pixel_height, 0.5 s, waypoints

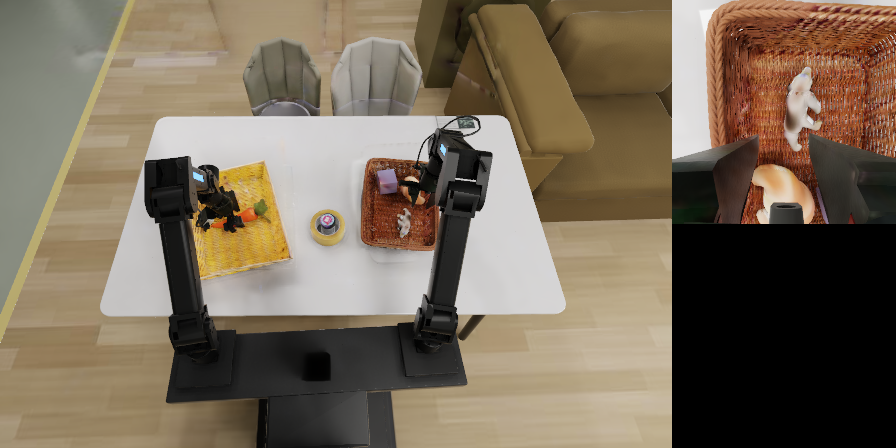R 261 939 563, -13 97 -19, -99 -11 11, 41. L -317 1026 568, 26 96 10, 34 1 -94, 61. Camera 1052, 0 88 47, 100 0 0

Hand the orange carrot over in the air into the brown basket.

R414202123503498509523 L240218026500500500439
